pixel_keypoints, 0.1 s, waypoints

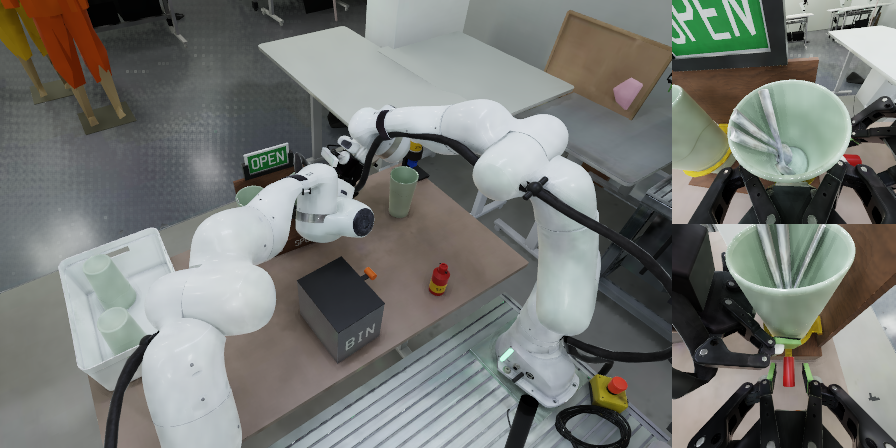R -22 -71 1304, -57 75 34, -46 -64 62, 41. L -99 -69 1261, -48 -19 86, 84 -39 38, 83. Camera 982, 1 -70 -72

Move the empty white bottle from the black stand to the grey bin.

R516422500500480493488454506 L485476499482457499453476499
